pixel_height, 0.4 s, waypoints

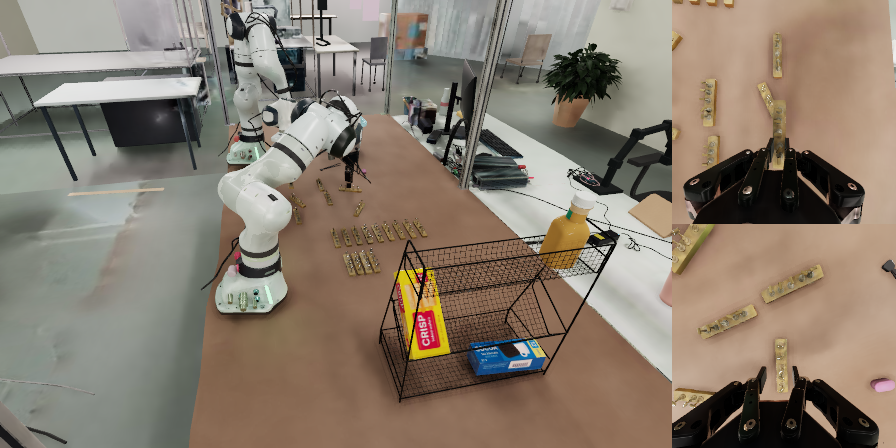R 67 819 1539, 2 100 1, 18 -1 98, 46. L -213 783 1506, -3 97 -22, -97 -8 -21, 22. Camera 865, 0 57 82, 100 0 0

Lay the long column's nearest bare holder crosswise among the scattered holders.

R350183045498497502501 L288178042507502493478
